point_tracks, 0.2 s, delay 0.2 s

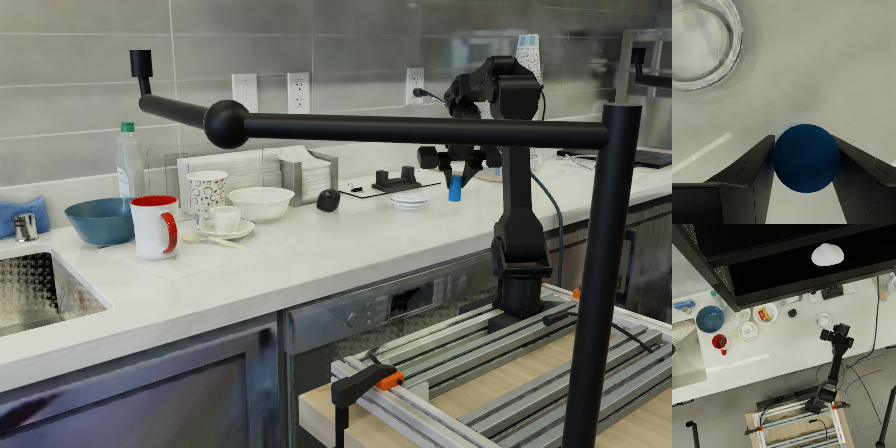R 279 -95 1467, -3 79 61, 100 -2 7, 26. Camera 397, 0 -96 -28
0: (462.7, 138.9, 1.394)
1: (445.3, 183.9, 1.465)
2: (464.7, 183.5, 1.469)

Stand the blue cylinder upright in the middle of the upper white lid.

0: (446.1, 133.0, 1.421)
1: (429.7, 177.5, 1.491)
2: (446.4, 176.9, 1.497)
